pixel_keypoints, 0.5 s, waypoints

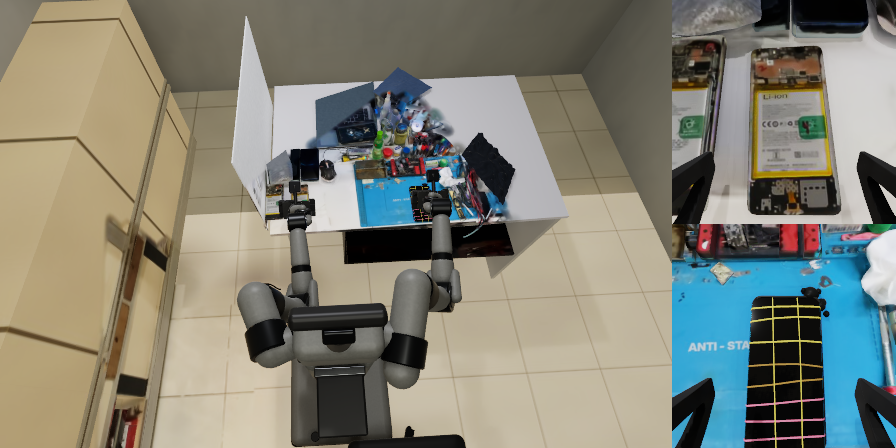R 345 -106 1416, -2 -22 98, 100 -5 1, 89. L -149 -78 1456, -4 -30 95, 100 -5 2, 90. Camera 1315, -1 -46 -89

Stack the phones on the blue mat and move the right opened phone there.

R598467500574460500604458500 L463484521478470519451473518
